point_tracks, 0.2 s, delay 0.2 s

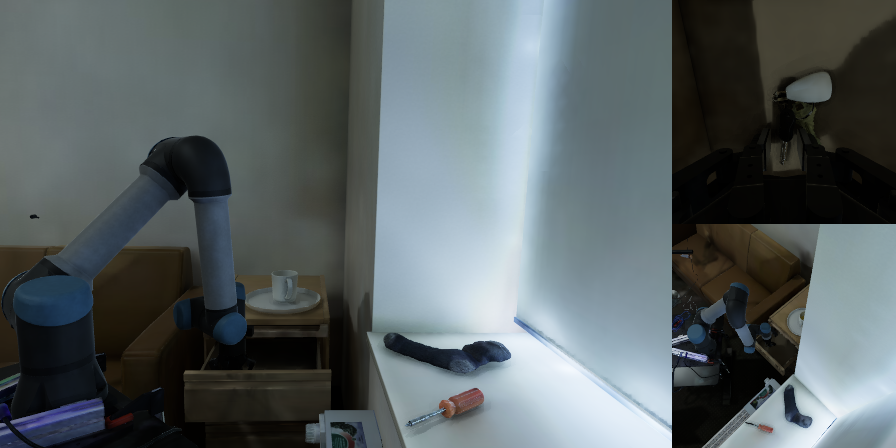R -296 467 1215, -2 99 13, 100 2 -2, 25. Camera 670, 2 -99 -13
0: (232.3, 347.0, 1.200)
1: (225.0, 386.8, 1.216)
2: (240.6, 387.3, 1.215)

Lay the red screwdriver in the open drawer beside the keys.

0: (232.6, 346.4, 1.195)
1: (225.4, 386.3, 1.210)
2: (241.0, 386.8, 1.209)
